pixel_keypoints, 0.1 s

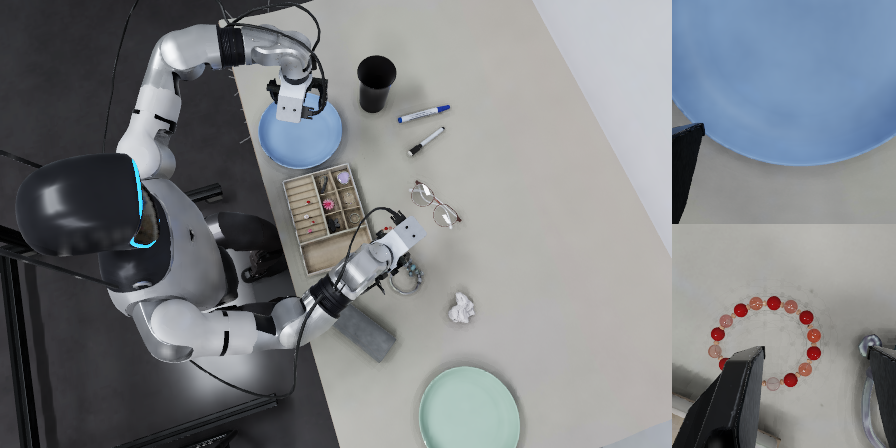R 130 47 877, 44 -12 89, 61 76 -20, 41. L -76 -253 897, -1 26 97, -99 -16 3, 83. Camera 913, 0 -26 -97

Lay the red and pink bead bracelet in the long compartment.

R545547527559522521572547524 L460271500439317500489328500
